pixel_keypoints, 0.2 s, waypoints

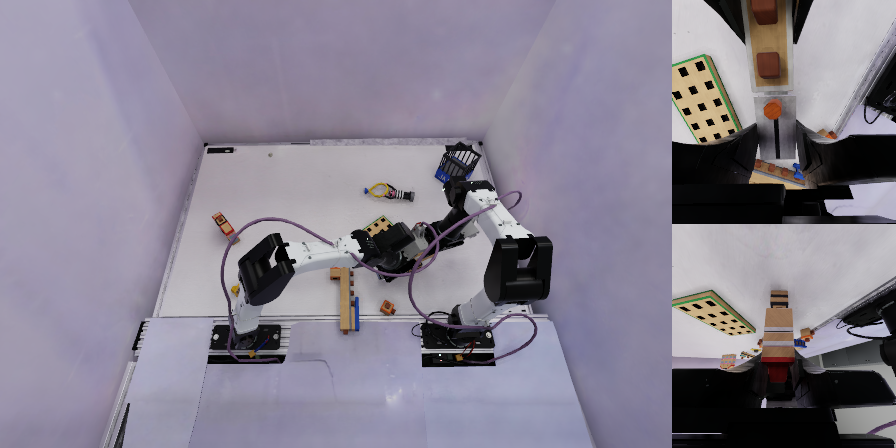R 264 79 925, -23 61 76, 41 77 -49, 31. L 173 134 944, 55 23 80, 39 78 -49, 50. Camera 953, -2 -51 -86

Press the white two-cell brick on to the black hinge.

R604510525584540515587548532 L539558500559571511554559489
